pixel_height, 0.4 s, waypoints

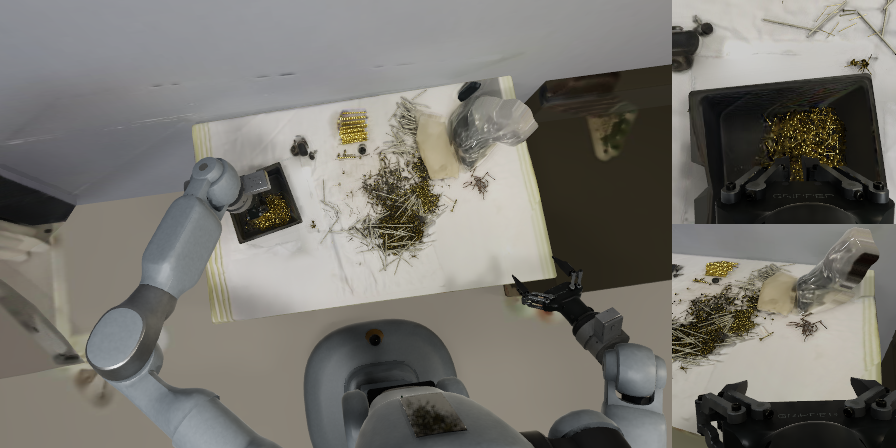R 453 1081 78, -32 62 71, 91 1 41, 102. L -183 1201 241, 20 98 6, 27 0 -96, 13. Camera 1230, 0 99 16, 100 0 0

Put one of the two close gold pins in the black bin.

L284200080502463499502
